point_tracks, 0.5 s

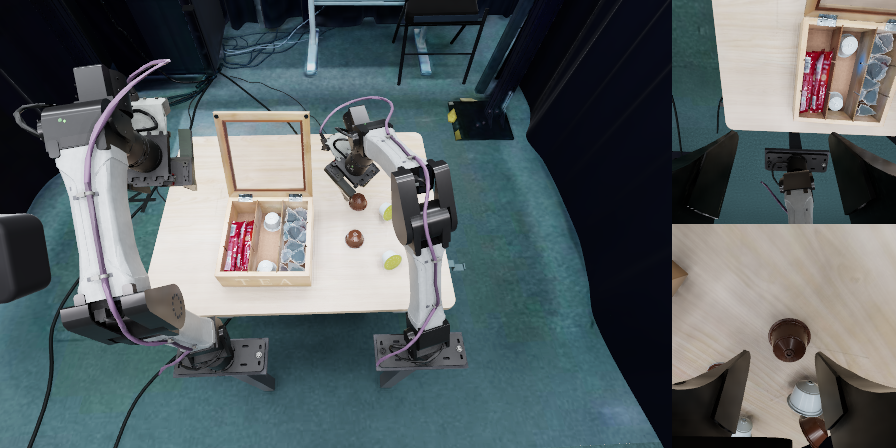R 50 -97 979, -26 29 92, 69 -61 39, 64. L -322 -76 677, -3 3 100, 100 -5 3, 87. Camera 866, 0 -50 -87
0: (368.8, 171.0, 0.868)
1: (343.7, 198.2, 0.962)
2: (363.8, 181.0, 0.995)
10: (136.3, 173.8, 0.557)
11: (197.6, 183.4, 0.679)
12: (141.5, 186.2, 0.675)

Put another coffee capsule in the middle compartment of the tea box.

0: (371.5, 172.4, 0.873)
1: (346.9, 198.9, 0.969)
2: (367.2, 181.8, 1.000)
10: (136.3, 173.8, 0.557)
11: (197.6, 183.4, 0.679)
12: (141.4, 186.2, 0.675)
